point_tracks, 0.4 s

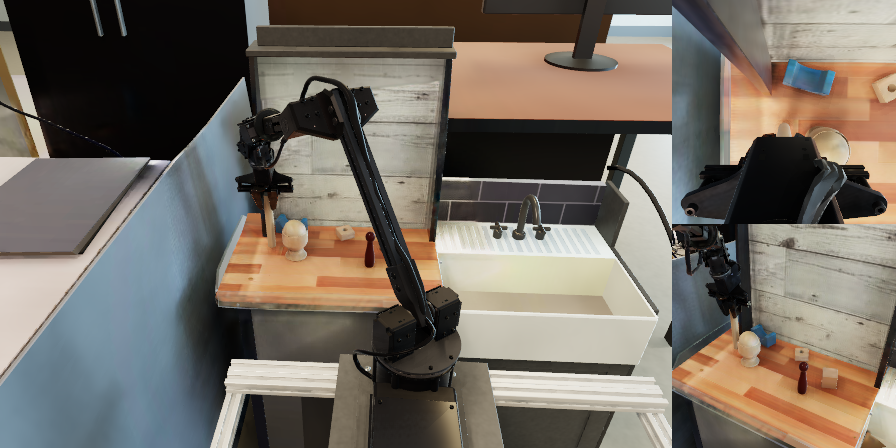R -126 -42 933, 2 69 73, 100 1 -5, 15. Camera 569, 0 -85 -53
0: (258.7, 149.3, 0.845)
1: (258.0, 201.1, 0.933)
2: (276.9, 201.3, 0.932)

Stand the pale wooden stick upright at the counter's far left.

0: (258.9, 152.9, 0.849)
1: (262.8, 204.7, 0.936)
2: (273.6, 204.8, 0.935)
